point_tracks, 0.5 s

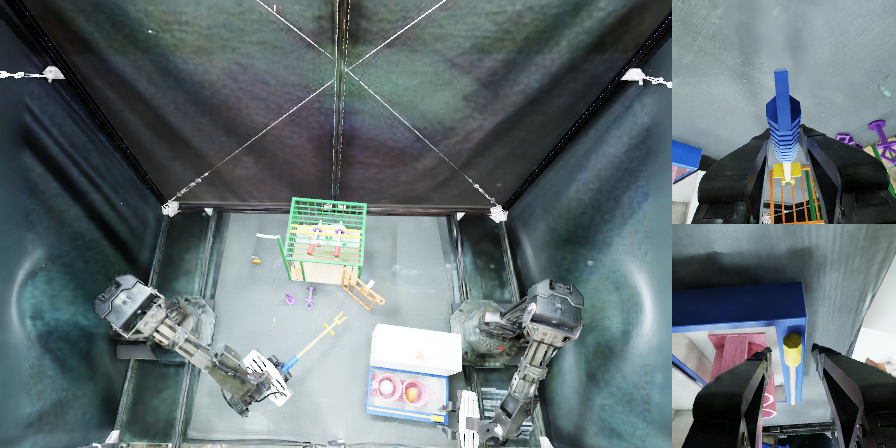R 290 539 1052, -42 34 84, -16 89 -44, 30. L -142 404 1065, 24 19 95, -68 -66 30, 20. Camera 1234, 2 -44 -90
0: (471.9, 423.0, 0.951)
1: (441.0, 408.8, 1.063)
2: (440.4, 428.7, 1.041)
10: (267.9, 376.5, 0.950)
11: (280.8, 362.7, 1.071)
12: (290.0, 373.8, 1.059)

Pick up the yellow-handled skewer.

0: (472.2, 423.0, 0.951)
1: (440.8, 414.7, 1.056)
2: (440.5, 422.7, 1.047)
10: (258.2, 373.9, 0.935)
11: (274.8, 363.1, 1.052)
12: (279.5, 368.6, 1.046)
